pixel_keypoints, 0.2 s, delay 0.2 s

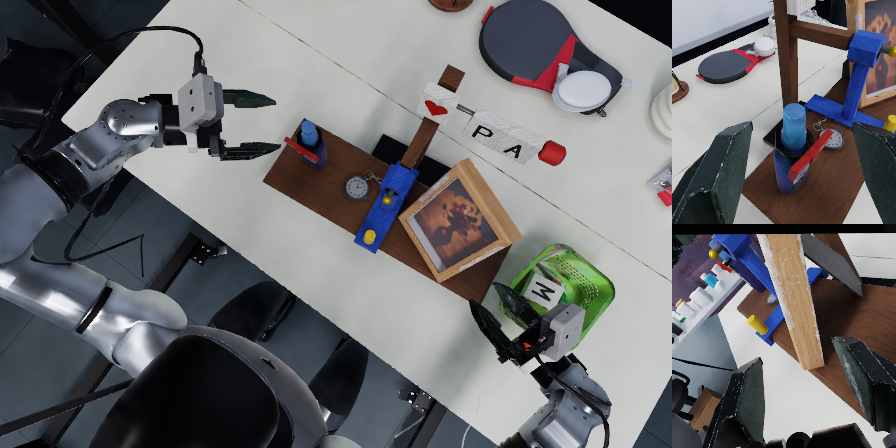R 209 101 647, -57 -73 39, 80 -37 47, 47. L -86 -129 611, 96 -7 28, 12 98 -17, 56. Camera 833, 0 -22 -98

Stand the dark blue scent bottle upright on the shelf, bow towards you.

R717722499635629498668594501 L335353506435393506428308509
